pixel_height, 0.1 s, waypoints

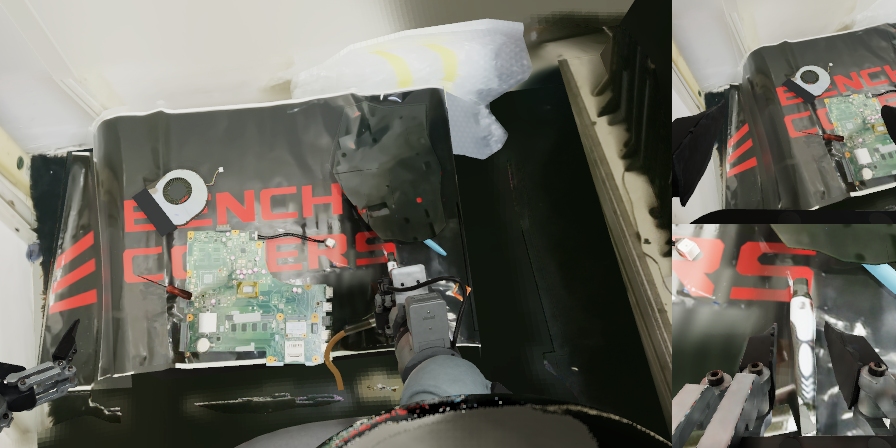R 85 1050 256, -11 75 65, 99 0 17, 30. L -326 799 156, 13 56 82, 99 2 -17, 92. Camera 1068, 0 95 31, 100 0 0

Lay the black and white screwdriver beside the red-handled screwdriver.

R394278014500501499470
